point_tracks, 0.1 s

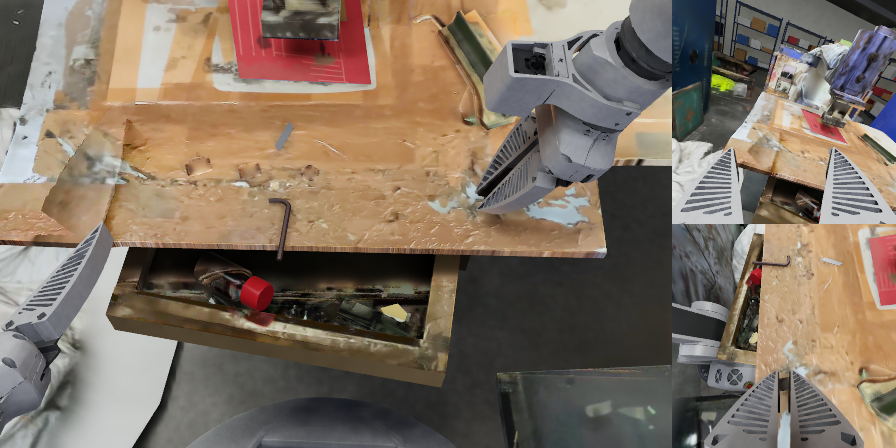R 159 -28 860, -35 45 82, 2 -87 49, 13. L -257 24 717, 8 -64 77, 95 -19 -25, 119. Camera 774, 0 -48 -88
0: (556.9, 133.4, 0.762)
1: (491.9, 210.2, 0.852)
2: (489.6, 183.1, 0.868)
10: (-20.6, 358.0, 0.625)
11: (107.3, 236.9, 0.700)
12: (-32.1, 266.2, 0.735)

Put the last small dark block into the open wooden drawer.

0: (490.0, 154.6, 0.746)
1: (431.5, 224.8, 0.840)
2: (430.7, 207.5, 0.850)
